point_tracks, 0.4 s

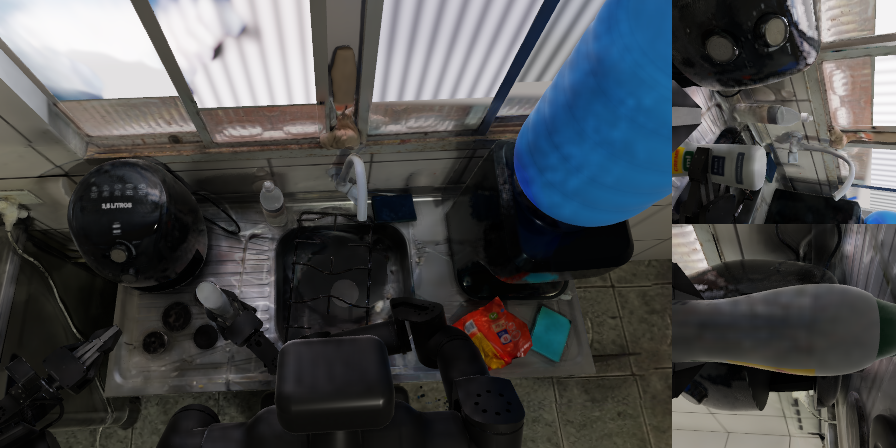R -282 178 1079, -74 -64 23, -68 69 -27, 36. L -452 223 931, 61 -60 52, 77 59 -23, 0. Camera 1211, 0 -36 -93
0: (251.2, 335.0, 1.052)
1: (224.6, 291.0, 1.087)
2: (206.7, 308.5, 1.072)
10: (58.1, 379.7, 0.869)
11: (116.1, 337.1, 0.929)
12: (109.6, 330.8, 0.934)

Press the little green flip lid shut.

0: (251.6, 335.6, 1.054)
1: (234.9, 281.8, 1.098)
2: (196.6, 319.6, 1.065)
10: (58.2, 379.8, 0.869)
11: (127.8, 348.5, 0.921)
12: (98.4, 319.8, 0.942)
